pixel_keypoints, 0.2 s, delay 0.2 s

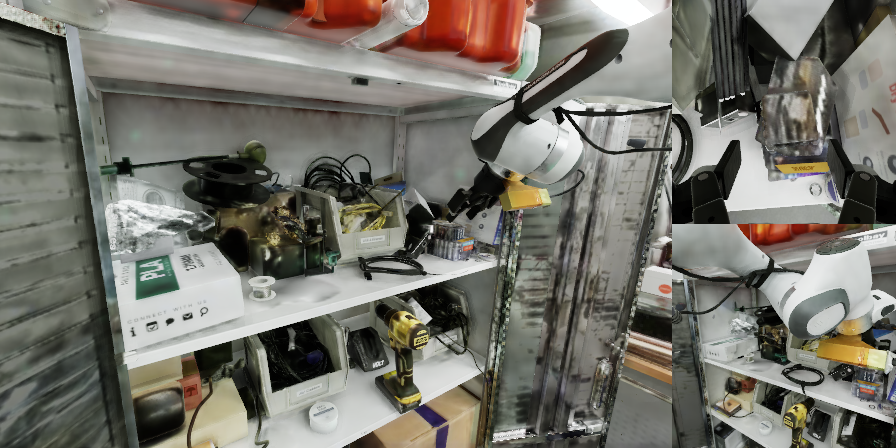R 317 -17 837, -29 62 73, 89 -10 45, 71. Camera 275, 1 -98 -22

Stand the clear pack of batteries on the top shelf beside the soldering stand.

R650444518610495517632491513
